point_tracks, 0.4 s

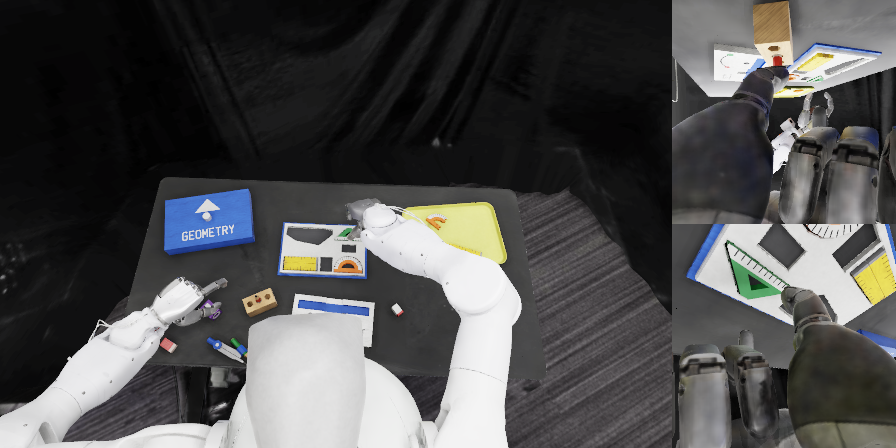R 48 11 1196, -15 43 89, -4 89 -44, 49, tips -50 -68 201, -48 -126 200, -22 -77 99, -3 -78 93, 16 -85 82. L -310 188 1054, 49 -2 87, 25 -95 -17, 42, tips -51 68 199, -52 119 198, -28 75 100, -8 77 94, 9 86 86. Camera 1154, 0 -43 -90
0: (360.1, 208.8, 1.089)
1: (352.3, 217.3, 1.211)
2: (351.7, 238.1, 1.180)
3: (-0.050, -0.068, 0.201)
4: (-0.048, -0.126, 0.200)
5: (-0.022, -0.077, 0.099)
6: (-0.003, -0.078, 0.093)
7: (0.016, -0.085, 0.082)
10: (180.7, 304.1, 0.949)
11: (221.0, 284.3, 1.048)
12: (216.2, 306.0, 1.059)
13: (-0.051, 0.068, 0.199)
14: (-0.052, 0.119, 0.198)
15: (-0.028, 0.075, 0.100)
16: (-0.008, 0.077, 0.094)
17: (0.009, 0.086, 0.086)

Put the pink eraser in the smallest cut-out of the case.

0: (360.1, 208.8, 1.089)
1: (352.3, 216.8, 1.212)
2: (351.6, 238.5, 1.180)
10: (175.4, 307.0, 0.948)
11: (215.1, 289.2, 1.052)
12: (209.1, 310.9, 1.058)
